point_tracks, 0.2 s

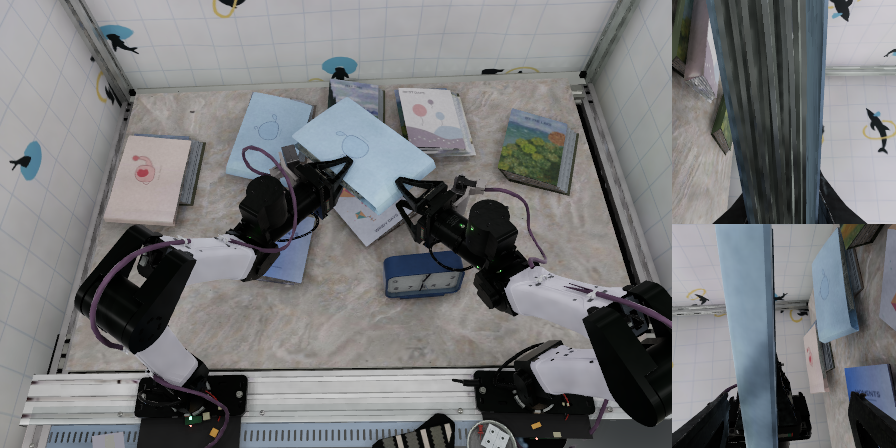R 119 -52 891, -68 -56 48, 11 56 82, 63. L 17 -104 910, 73 -60 32, -4 -51 -86, 19. Camera 943, -5 -49 -87
0: (457.3, 233.2, 0.833)
1: (403.4, 179.8, 0.857)
2: (403.4, 208.5, 0.925)
10: (294.9, 205.8, 0.871)
11: (344.9, 159.8, 0.893)
12: (345.4, 172.9, 0.926)

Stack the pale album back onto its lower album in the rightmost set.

0: (457.3, 226.5, 0.820)
1: (403.5, 170.6, 0.833)
2: (401.3, 197.9, 0.904)
10: (294.9, 205.8, 0.871)
11: (345.0, 163.0, 0.901)
12: (345.3, 169.7, 0.918)
